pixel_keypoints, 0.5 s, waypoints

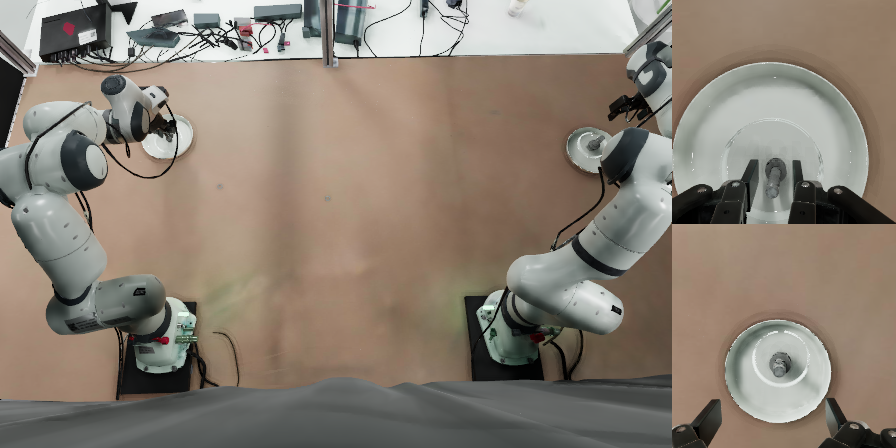R 919 -338 1301, 1 33 94, 100 -3 0, 87. L -605 -320 1449, 0 17 99, 100 -2 0, 31. Camera 1309, -1 -33 -95

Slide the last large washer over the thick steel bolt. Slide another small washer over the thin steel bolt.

R812308500769343500802342500 L311328448338351453318351453
